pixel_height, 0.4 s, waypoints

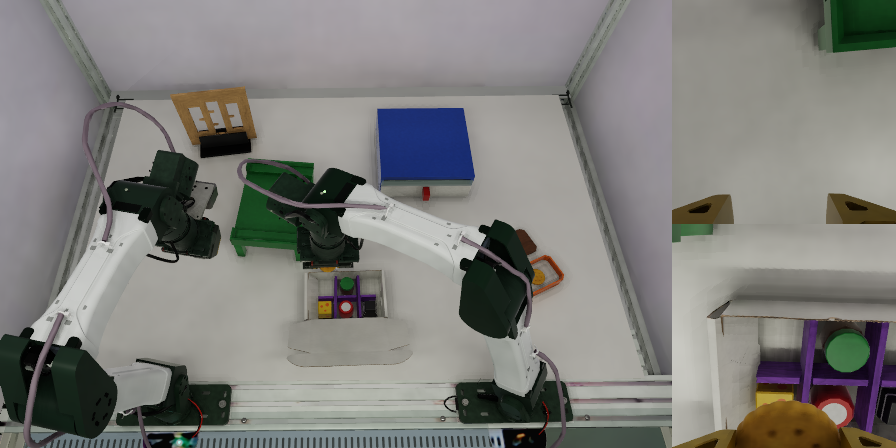R -23 825 392, -3 99 10, 100 2 5, 31. L -254 801 416, 4 97 25, 99 0 -17, 31. Camera 954, -1 87 50, 100 1 0

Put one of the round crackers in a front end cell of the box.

R322266113494504497497 L199244155500500500500
